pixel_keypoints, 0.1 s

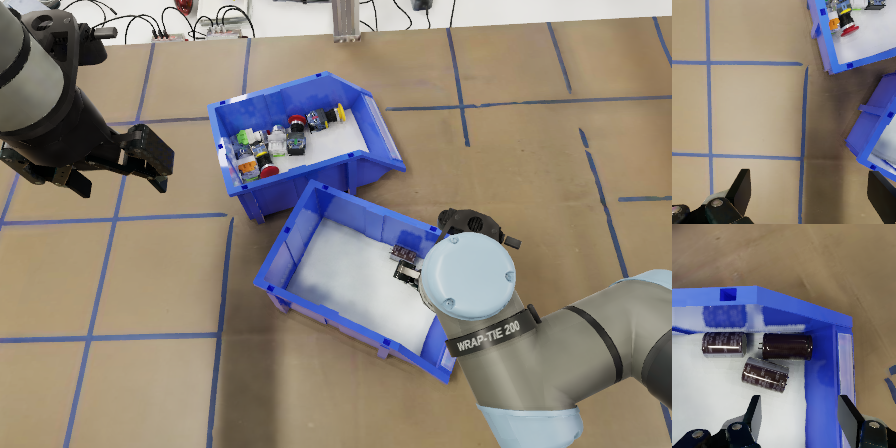R 161 104 667, 15 19 97, 90 37 -22, 62. L -245 -42 504, 5 37 93, 100 -6 -3, 88. Camera 766, -5 -41 -91

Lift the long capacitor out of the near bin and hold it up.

R614565546581560539631594537
